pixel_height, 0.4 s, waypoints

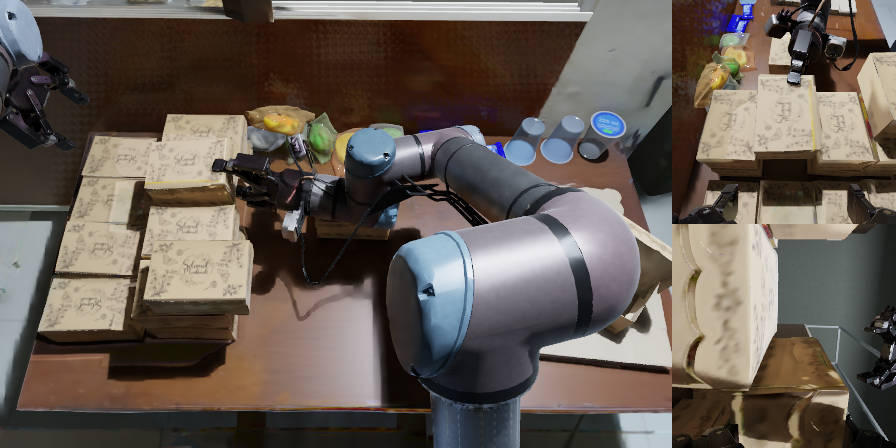R -201 781 530, -97 3 24, -4 -100 -1, 73. L -401 648 536, 50 87 0, 0 -1 -100, 87. Camera 947, 1 87 49, 100 -1 0

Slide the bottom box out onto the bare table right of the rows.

R222187131501500490499 L079125299500500500501
